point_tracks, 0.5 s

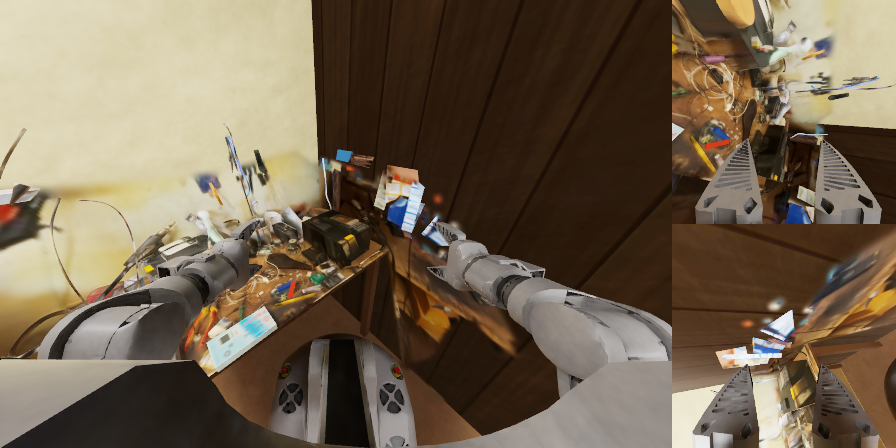R 275 62 525, 0 -17 99, -2 99 17, 119. L -221 58 524, 1 -18 98, 2 -98 -18, 119. Base. Camera 573, 0 -87 -50
0: (463.2, 262.2, 0.407)
1: (437.2, 221.8, 0.513)
2: (431.9, 269.6, 0.537)
10: (233.3, 260.7, 0.406)
11: (255.3, 220.2, 0.512)
12: (258.3, 268.1, 0.536)
base: (0.000, 0.000, 0.000)

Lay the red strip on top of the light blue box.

10: (232.8, 261.9, 0.407)
11: (256.2, 229.2, 0.518)
12: (257.2, 263.4, 0.534)
base: (0.002, 0.001, -0.001)
